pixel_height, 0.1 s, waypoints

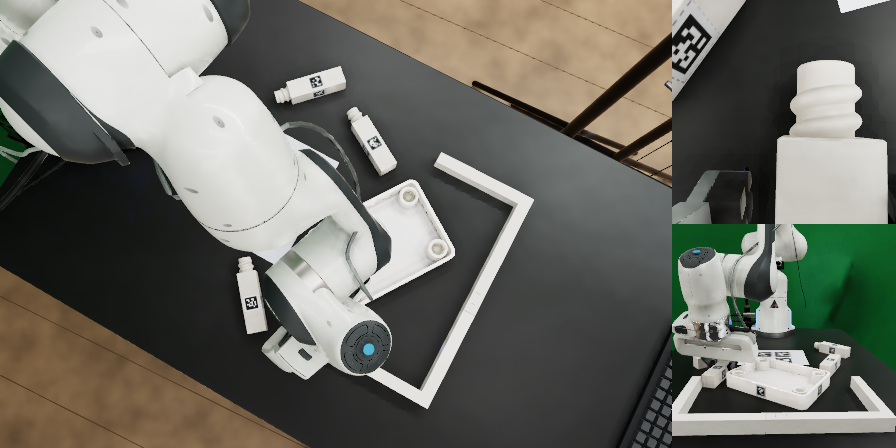R -44 1030 51, -30 92 25, 68 3 73, 41. Camera 1058, 1 98 18, 100 -1 0

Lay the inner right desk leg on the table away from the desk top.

R307303023502503497495
